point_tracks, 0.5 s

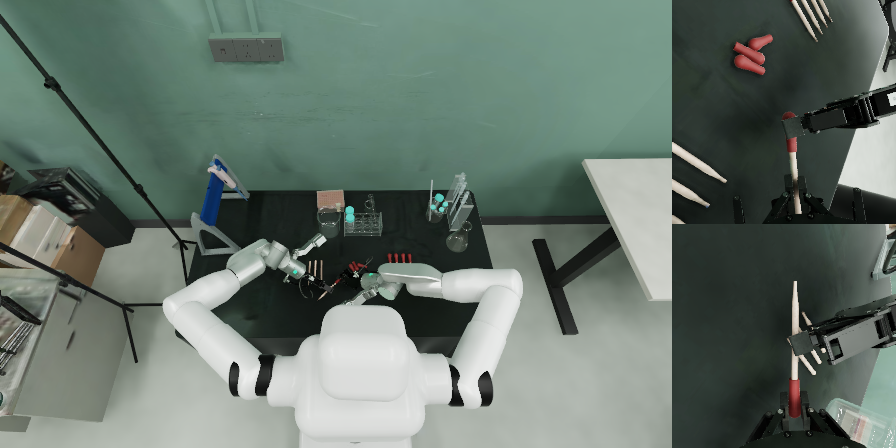R 19 202 1311, -63 5 77, -53 -76 -38, 12. L -30 234 1291, 68 53 51, 54 12 -84, 5. Camera 1283, -1 -53 -85
0: (363.6, 281.0, 1.218)
1: (343.4, 281.7, 1.317)
2: (338.8, 275.6, 1.305)
10: (303.7, 273.4, 1.230)
11: (329.6, 289.4, 1.280)
12: (326.0, 287.5, 1.302)

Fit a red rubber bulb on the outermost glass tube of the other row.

0: (361.3, 283.0, 1.214)
1: (340.3, 282.5, 1.310)
2: (337.4, 278.7, 1.303)
10: (303.7, 273.4, 1.230)
11: (329.2, 289.2, 1.283)
12: (326.4, 287.7, 1.299)
